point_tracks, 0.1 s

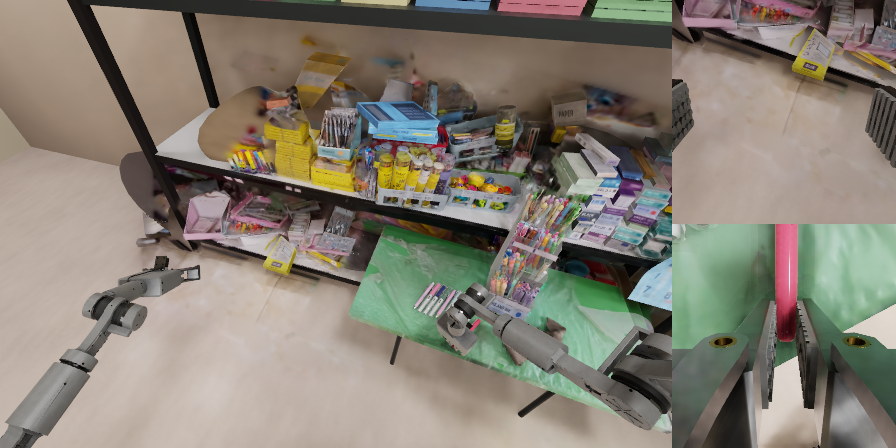R 357 360 957, 29 49 82, 64 54 -55, 10. L -435 129 908, 1 -7 100, 100 -3 -1, 81. Base. Camera 957, -1 -71 -71
0: (455.9, 336.0, 0.859)
1: (451.1, 340.6, 0.965)
2: (459.6, 348.1, 0.949)
10: (159.1, 279.4, 0.788)
11: (200.5, 268.8, 0.907)
12: (165.3, 269.8, 0.909)
base: (0.000, 0.000, 0.000)

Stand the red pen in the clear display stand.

0: (457.2, 334.0, 0.851)
1: (453.3, 339.8, 0.955)
2: (459.8, 345.5, 0.943)
